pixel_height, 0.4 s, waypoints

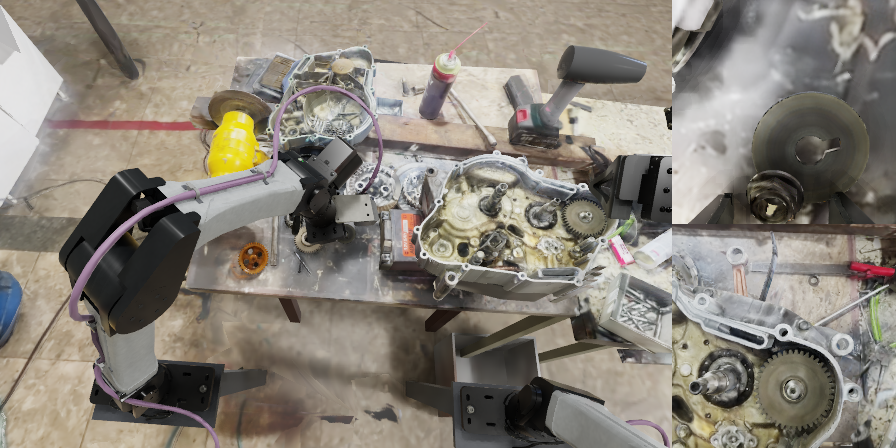R 369 413 202, 1 88 48, 100 2 -6, 90. L -6 707 260, 22 97 4, 15 0 -99, 35. Camera 723, 0 93 35, 100 0 0

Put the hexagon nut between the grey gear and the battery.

L333227016499501497501
